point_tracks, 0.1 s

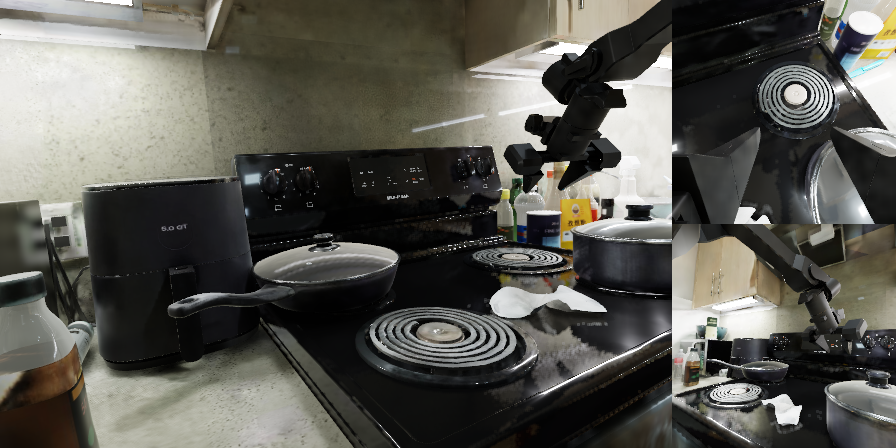R 402 -72 700, 1 67 74, 99 -8 6, 66. Camera 219, -7 -99 -13
0: (574.6, 133.0, 0.611)
1: (523.4, 188.2, 0.697)
2: (566.4, 184.7, 0.702)

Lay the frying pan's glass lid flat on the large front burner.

0: (505.6, 141.8, 0.631)
1: (457.9, 193.9, 0.708)
2: (494.8, 190.0, 0.732)
